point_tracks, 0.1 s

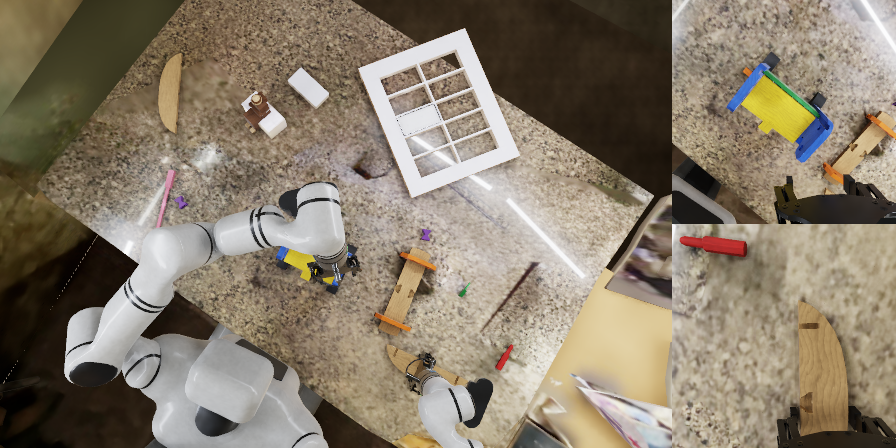R 196 349 1118, 0 11 99, -41 91 -10, 58. L 2 101 927, 7 35 93, 97 -24 2, 61. Camera 1163, 1 -11 -99
0: (427.3, 380.7, 0.999)
1: (423.8, 354.1, 1.122)
2: (411.0, 384.7, 1.114)
10: (332.4, 257.7, 0.815)
11: (356.7, 270.0, 0.928)
12: (317.1, 280.0, 0.926)

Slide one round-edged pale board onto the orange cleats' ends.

0: (427.4, 380.7, 0.999)
1: (423.6, 354.7, 1.122)
2: (411.3, 384.1, 1.115)
10: (332.4, 257.6, 0.815)
11: (356.8, 269.8, 0.928)
12: (316.9, 280.0, 0.926)
